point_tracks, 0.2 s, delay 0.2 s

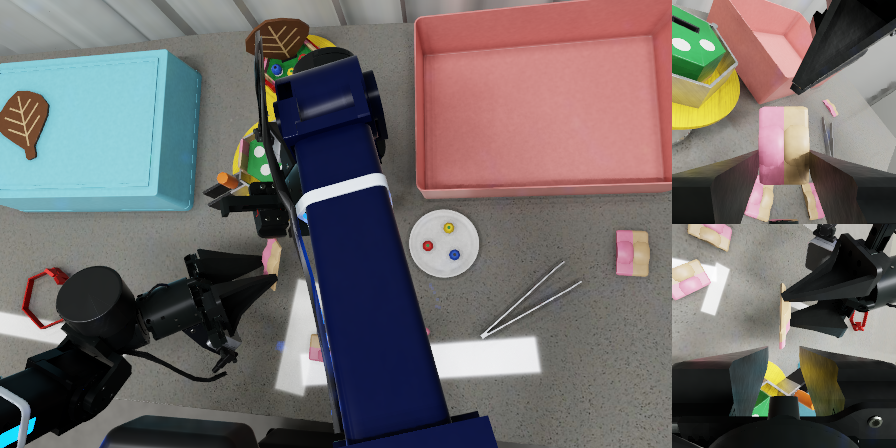R -63 9 557, -41 41 82, -88 6 -47, 27. L -91 57 594, 90 -35 26, 41 47 -78, 39. Camera 726, -21 -13 -97
0: (321.1, 182.6, 0.459)
1: (300.0, 230.7, 0.568)
2: (262.3, 233.5, 0.546)
10: (166.2, 309.2, 0.563)
11: (269.7, 284.0, 0.572)
12: (255.7, 257.9, 0.617)

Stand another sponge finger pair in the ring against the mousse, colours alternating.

0: (321.4, 182.6, 0.459)
1: (300.1, 230.7, 0.568)
2: (262.9, 233.5, 0.546)
10: (165.9, 309.1, 0.564)
11: (263.9, 273.2, 0.589)
12: (258.8, 264.5, 0.605)
